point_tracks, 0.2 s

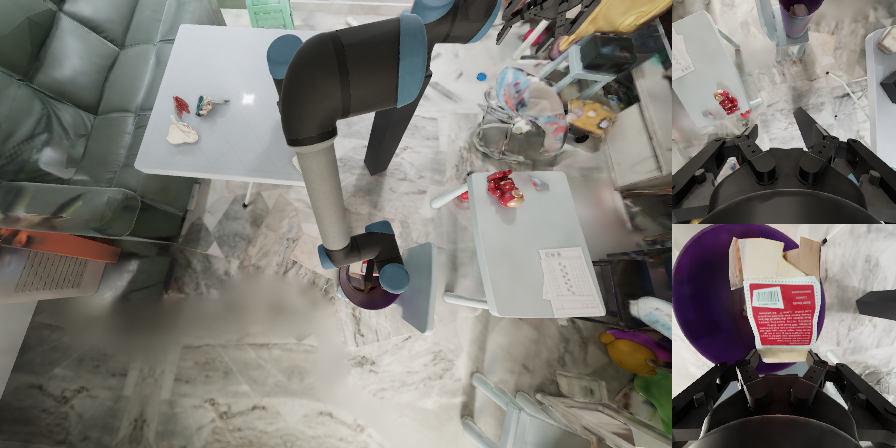R 202 174 795, 18 11 98, 18 -98 8, 74. L 431 -421 470, 0 24 97, -94 -32 8, 85. Camera 1483, -1 -22 -98
0: (389.3, 271.2, 0.678)
1: (384.8, 279.6, 0.792)
2: (388.7, 256.0, 0.799)
10: (580.0, -30.6, 0.353)
11: (497.0, 39.3, 0.474)
12: (542.4, 50.4, 0.466)

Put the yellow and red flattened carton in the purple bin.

0: (388.0, 272.6, 0.683)
1: (384.5, 275.5, 0.798)
2: (386.9, 262.0, 0.803)
10: (579.9, -30.6, 0.354)
11: (497.0, 39.3, 0.474)
12: (542.4, 50.4, 0.466)
